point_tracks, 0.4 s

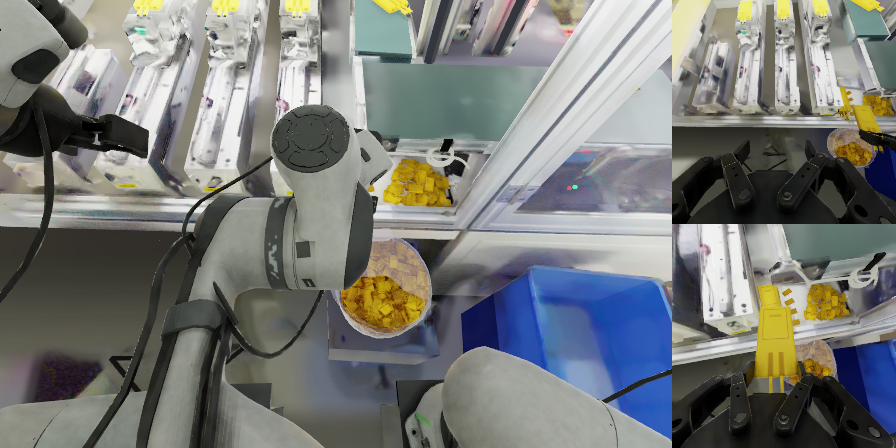R 5 -32 622, 8 13 99, 98 18 -10, 69. L -303 -101 432, -4 2 100, 100 3 4, 88. Camera 719, 2 -48 -88
0: (332.9, 194.2, 0.503)
1: (316.3, 203.7, 0.626)
2: (361.3, 211.6, 0.617)
10: (30.2, 118.7, 0.312)
11: (152.3, 151.1, 0.434)
12: (69.8, 147.6, 0.430)

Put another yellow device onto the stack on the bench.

0: (345.7, 197.4, 0.569)
1: (329.1, 206.1, 0.690)
2: (363.7, 211.3, 0.686)
